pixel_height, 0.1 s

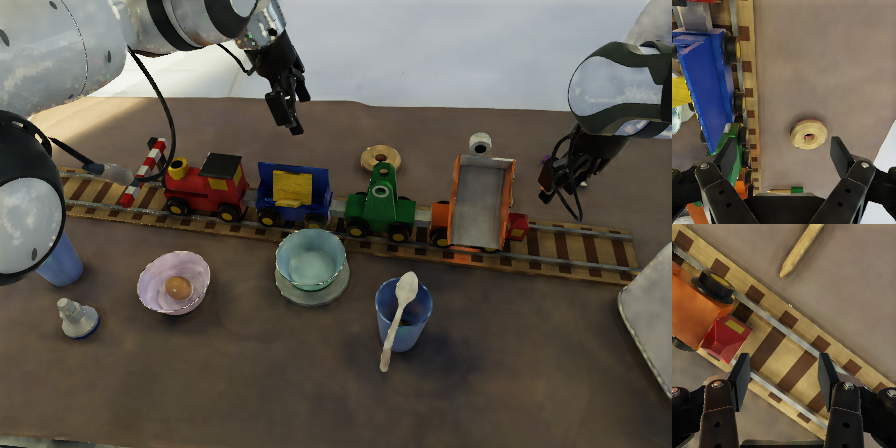R 360 592 547, -12 99 3, 89 9 44, 52. L -73 536 690, 30 95 1, 11 -4 99, 87. Camera 705, -2 77 63, 100 3 0

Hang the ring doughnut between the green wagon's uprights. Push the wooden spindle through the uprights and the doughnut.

R541170095493539494501 L339119138495494487499
